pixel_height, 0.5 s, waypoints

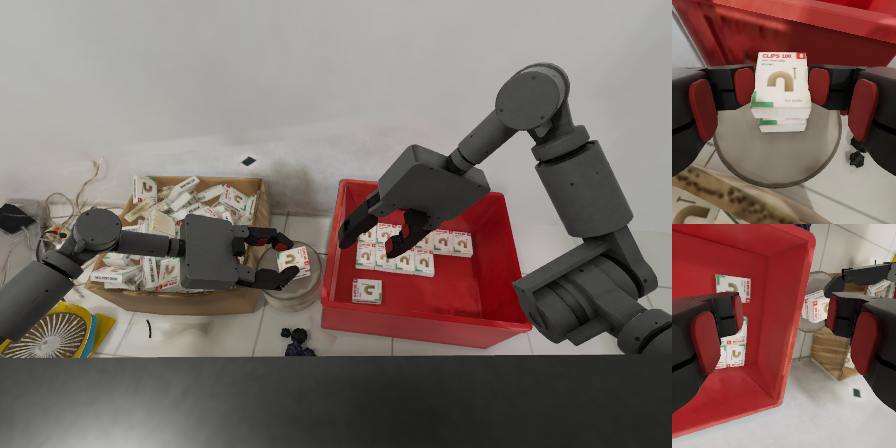R 72 656 391, -46 89 -1, -89 -46 -4, 106. L -132 796 421, 76 61 21, 23 4 -97, 41. Base. Camera 968, -1 82 57, 100 1 0

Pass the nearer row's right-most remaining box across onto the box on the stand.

R369244311 L291263163500500499490 B500500500
